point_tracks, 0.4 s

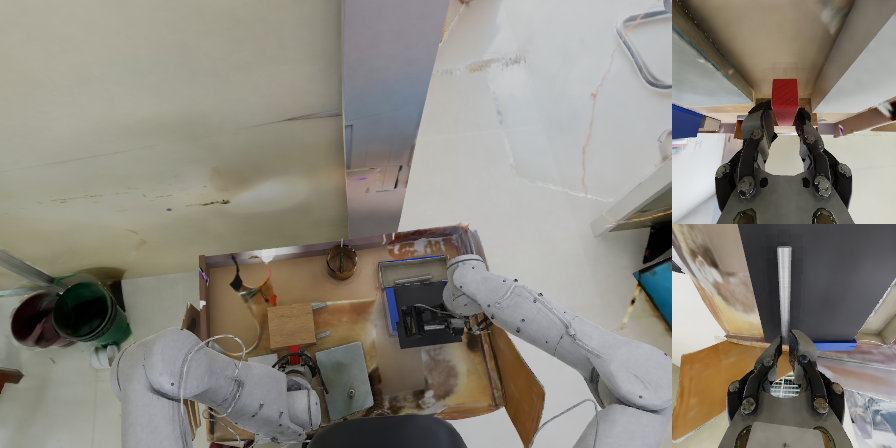R 269 238 1176, 2 50 87, -11 -86 50, 9. L -99 333 1194, -6 -11 99, -99 13 -4, 26. Camera 1280, 0 -38 -93
0: (459.0, 306.4, 1.072)
1: (450.7, 330.3, 1.169)
2: (448.0, 318.7, 1.183)
10: (293.6, 383.4, 1.075)
11: (285.5, 363.6, 1.193)
12: (304.5, 360.9, 1.195)

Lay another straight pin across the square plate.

0: (454.5, 309.8, 1.082)
1: (447.3, 331.0, 1.182)
2: (445.4, 323.0, 1.191)
10: (293.7, 383.4, 1.075)
11: (290.9, 362.8, 1.193)
12: (299.1, 361.6, 1.194)
